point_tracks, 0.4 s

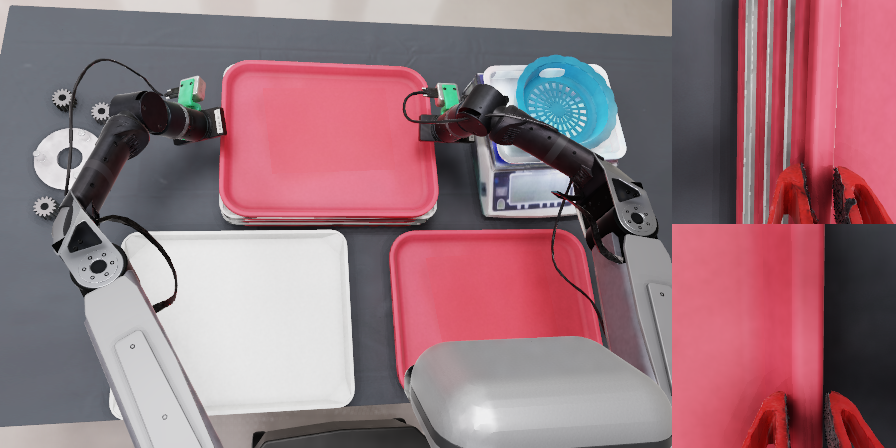R 204 -180 1034, -13 0 99, 99 1 13, 11. L -231 -181 976, 32 -6 94, 94 -13 -33, 9. Camera 1010, 13 -27 -95
0: (453.9, 126.9, 0.915)
1: (425.6, 138.1, 1.032)
2: (439.7, 138.5, 1.036)
10: (182.7, 124.8, 0.863)
11: (226.2, 131.3, 0.972)
12: (213.9, 134.1, 0.981)

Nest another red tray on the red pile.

0: (459.1, 120.5, 0.891)
1: (432.0, 132.5, 1.009)
2: (441.4, 132.8, 1.011)
10: (179.6, 117.7, 0.840)
11: (222.7, 125.6, 0.950)
12: (213.9, 127.6, 0.957)
